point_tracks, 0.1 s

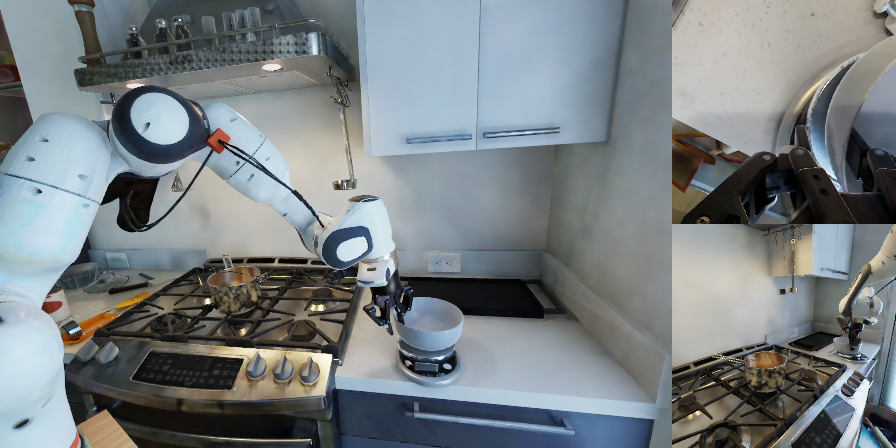R 149 257 823, 26 91 32, 89 -35 29, 31. Camera 566, -7 -96 -25
0: (385.5, 285.8, 0.784)
1: (386.9, 331.0, 0.815)
2: (404.0, 321.9, 0.830)

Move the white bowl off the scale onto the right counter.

0: (389.4, 287.3, 0.790)
1: (396.1, 329.5, 0.825)
2: (402.6, 325.9, 0.831)
